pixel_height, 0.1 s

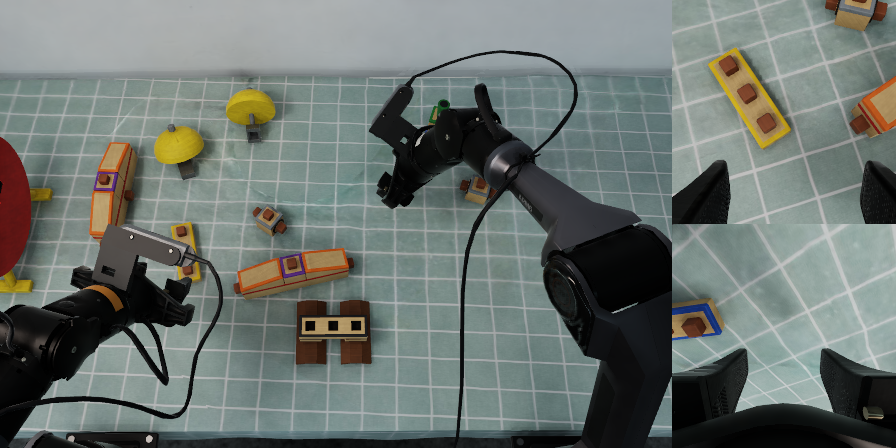R 90 799 428, -29 93 22, -55 2 -84, 58. L -220 703 232, 19 82 54, 94 0 -34, 55. Camera 852, 0 92 40, 100 0 0

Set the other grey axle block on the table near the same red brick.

R442178057496488503501 L162279149500500500501
